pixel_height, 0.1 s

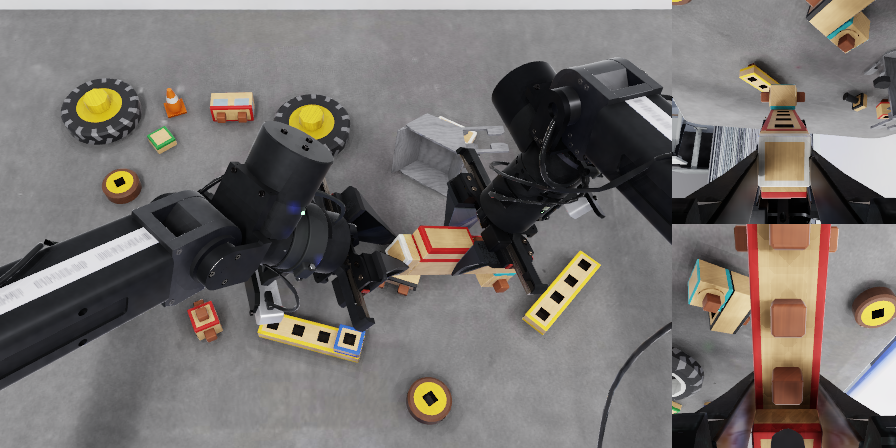R 134 572 302, -41 90 -12, 26 -1 -96, 31. L 65 532 284, 76 62 20, -26 1 97, 31. Camera 716, 1 86 51, 100 -1 0

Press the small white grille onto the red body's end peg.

R454257143500500500469 L395253184500500500469
